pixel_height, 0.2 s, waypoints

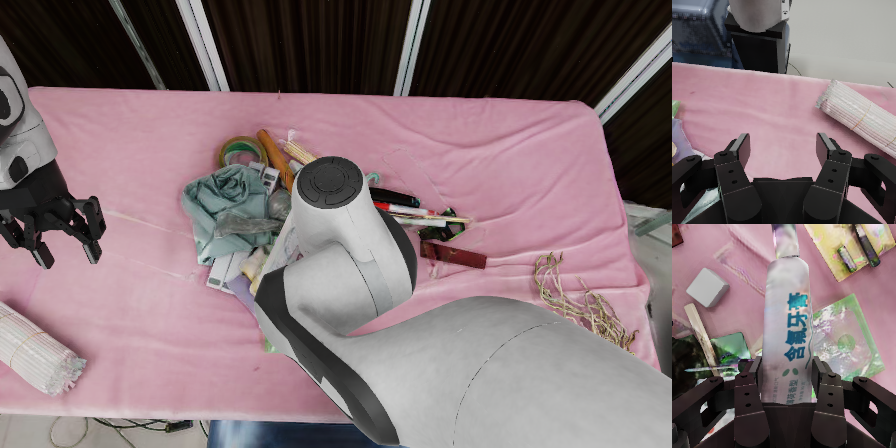R -2 728 193, 0 100 -3, -44 -2 -90, 41. L -390 625 188, 7 82 -56, -99 0 -12, 59. Camera 859, 1 93 36, 100 -1 0

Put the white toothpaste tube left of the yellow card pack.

R317287128503487500460 L070256233
